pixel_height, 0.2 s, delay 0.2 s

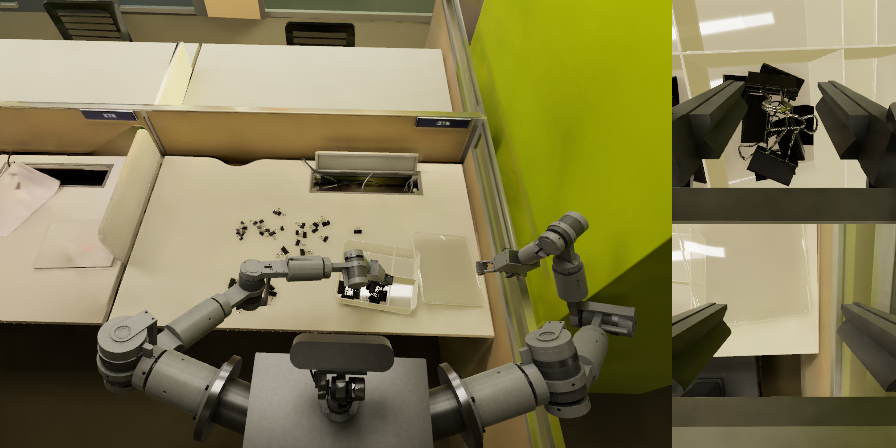R 506 1165 562, -2 97 24, 100 4 -7, 74. L 169 1384 631, 31 93 18, 93 -26 -27, 52. Camera 1437, 1 84 54, 100 -1 0

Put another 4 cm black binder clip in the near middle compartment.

R493273272500500500500 L379281063500500500499
